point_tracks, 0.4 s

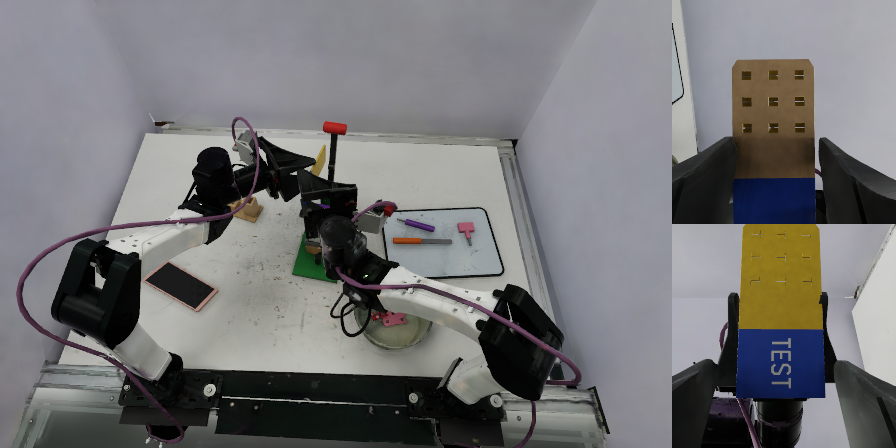R -58 -68 801, -17 -81 56, 0 56 83, 79. L -58 -110 833, 86 -41 29, 2 -55 -83, 56. Camera 935, 1 -54 -84
0: (315.5, 240.4, 0.734)
1: (305.2, 173.4, 0.760)
2: (308.3, 205.1, 0.842)
10: (254.7, 193.3, 0.798)
11: (307.4, 158.1, 0.801)
12: (308.8, 182.4, 0.864)

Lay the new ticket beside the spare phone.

0: (315.4, 240.5, 0.736)
1: (304.8, 173.5, 0.762)
2: (308.2, 205.6, 0.844)
10: (253.9, 192.0, 0.799)
11: (307.2, 164.2, 0.819)
12: (307.9, 175.1, 0.847)
